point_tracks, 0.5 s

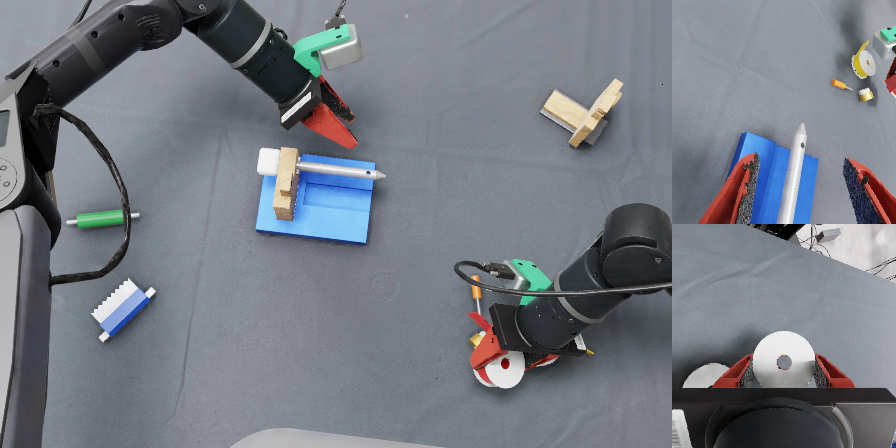R 187 161 842, -40 58 71, -91 -14 -40, 54. L 9 -109 844, 68 51 52, 8 66 -75, 46. Camera 921, 0 -22 -97
0: (565.5, 313.3, 0.757)
1: (526.3, 367.7, 0.857)
2: (473.1, 363.5, 0.828)
10: (266.9, 62.1, 0.781)
11: (346.1, 144.9, 0.819)
12: (341.2, 112.4, 0.869)

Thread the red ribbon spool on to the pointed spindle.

0: (562.0, 290.0, 0.761)
1: (499.5, 340.7, 0.852)
2: (478.9, 342.1, 0.834)
10: (266.8, 62.0, 0.781)
11: (346.0, 144.9, 0.819)
12: (341.1, 112.3, 0.868)
